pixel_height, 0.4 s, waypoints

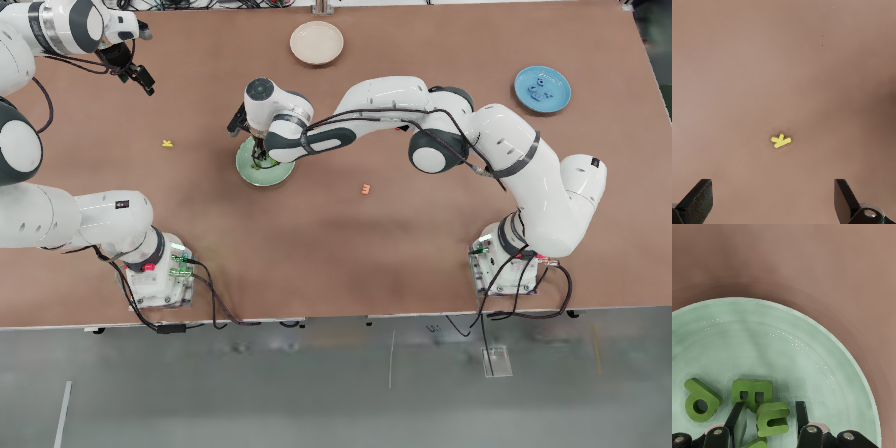R -230 1098 615, -13 99 6, 41 0 91, 37. L -555 868 690, 0 100 -1, 88 0 -47, 84. Camera 1122, 0 95 31, 100 0 0

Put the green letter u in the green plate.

R265145071500500501501 L139088254500500500501
